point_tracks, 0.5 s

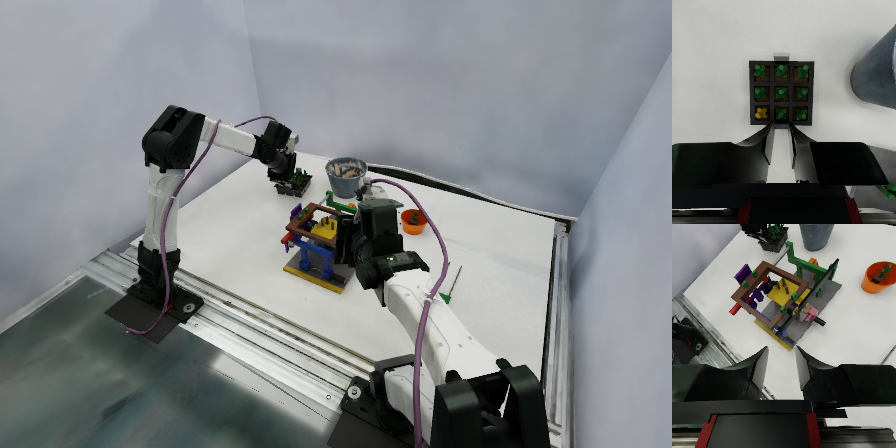R 26 52 757, -27 -23 94, 96 3 28, 44. L -164 -142 1174, 20 10 97, 96 16 -21, 22. Camera 692, -1 -77 -63
0: (367.7, 266.9, 0.644)
1: (334.1, 247.9, 0.747)
2: (361.8, 248.2, 0.766)
10: (274.2, 173.1, 1.057)
11: (293.2, 182.8, 1.169)
12: (281.6, 181.1, 1.178)

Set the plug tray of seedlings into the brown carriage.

0: (392.0, 275.1, 0.619)
1: (352.8, 251.8, 0.719)
2: (381.2, 251.8, 0.739)
10: (266.3, 161.6, 1.004)
11: (284.1, 175.3, 1.117)
12: (278.5, 174.3, 1.122)
